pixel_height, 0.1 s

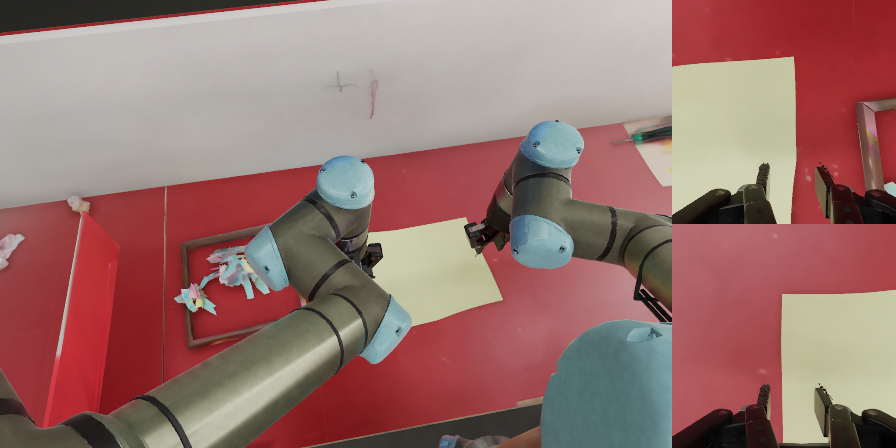R 301 795 389, 0 100 -1, -97 0 -23, 39. L 13 796 330, 0 100 0, -99 0 -12, 40. Camera 859, 0 88 48, 100 0 0

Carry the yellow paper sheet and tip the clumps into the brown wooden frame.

R498231121501500500500 L344260121500500500499
